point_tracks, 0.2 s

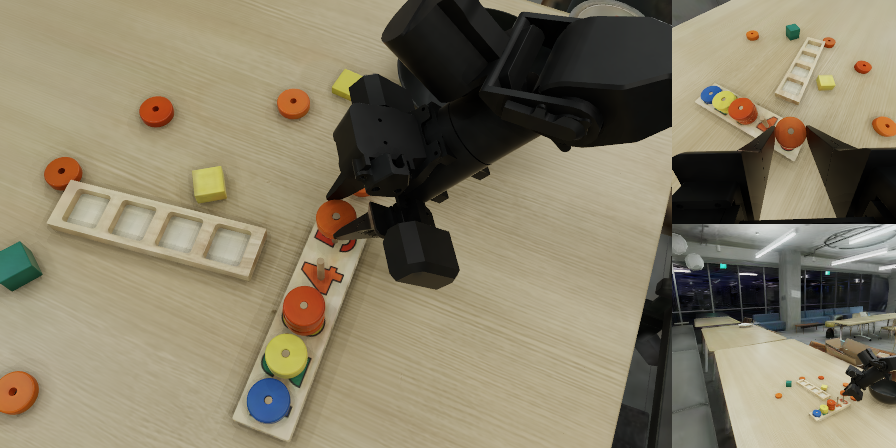R 6 -8 540, -68 42 60, -16 -88 44, 33. Camera 549, -1 -45 -89
0: (448.0, 148.1, 0.468)
1: (348.0, 240.7, 0.528)
2: (338.1, 189.7, 0.551)

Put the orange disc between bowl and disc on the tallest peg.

0: (446.7, 151.5, 0.472)
1: (347.3, 240.0, 0.534)
2: (338.9, 195.1, 0.555)
